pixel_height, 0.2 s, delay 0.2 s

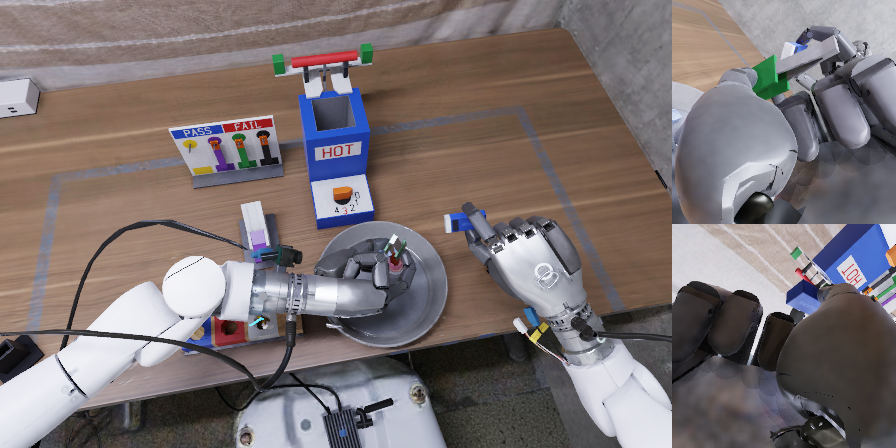R 190 552 286, -44 48 76, 14 87 -46, 17, tips -10 -155 231, -7 -177 232, 4 -143 136, 26 -145 127, 36 -153 115. L 84 580 256, 58 3 81, 81 -4 -58, 18, tips -45 157 222, -45 183 223, -16 144 127, 5 147 123, 21 152 116. Camera 763, 0 89 46, 100 0 0

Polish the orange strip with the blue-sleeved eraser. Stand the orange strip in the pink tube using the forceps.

R453183187487528510493t500501500i500500500 L395249185500500500507t498497501i499501500m500500500r500500500
